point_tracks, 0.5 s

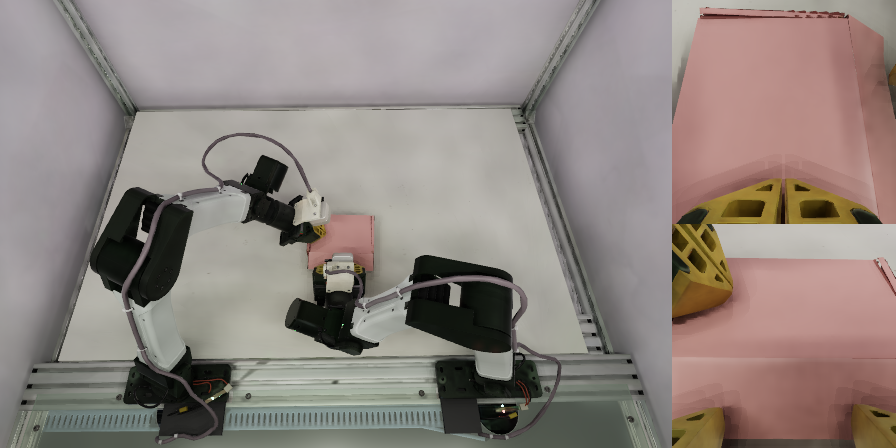R 9 99 881, 2 -62 78, 100 1 -3, 56. L -34 21 903, 76 34 55, -3 87 -50, 0. Camera 852, 0 -49 -87
0: (338.9, 310.8, 0.787)
1: (322.9, 268.1, 0.882)
2: (356.9, 268.4, 0.880)
10: (276.9, 214.7, 0.837)
11: (320.9, 237.1, 0.898)
12: (321.4, 229.4, 0.908)

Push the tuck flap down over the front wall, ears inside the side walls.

0: (337.2, 309.5, 0.806)
1: (321.1, 264.6, 0.894)
2: (354.8, 265.3, 0.894)
10: (276.6, 214.4, 0.835)
11: (320.6, 237.0, 0.896)
12: (321.0, 229.3, 0.906)
